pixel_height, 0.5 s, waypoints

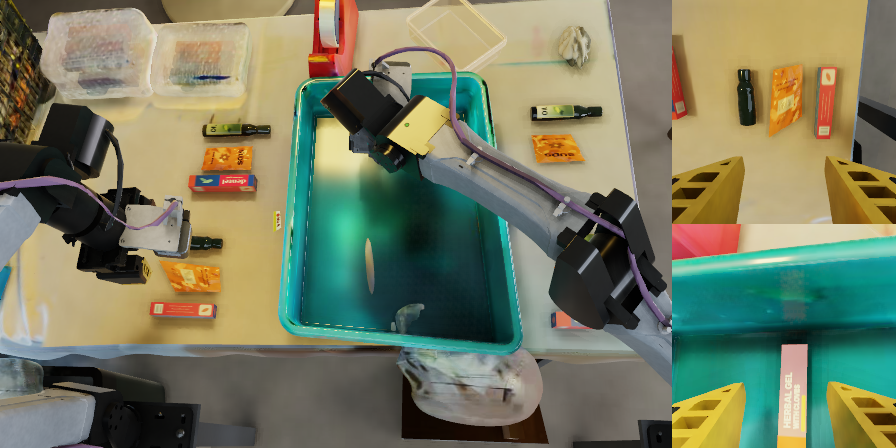R -21 798 454, -7 80 60, 99 12 -4, 48. L -335 711 240, 16 99 -2, -5 -1 -100, 48. Camera 846, -11 93 35, 99 12 0

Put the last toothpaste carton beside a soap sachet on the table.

R385137019498501499501 L148250135500500500502
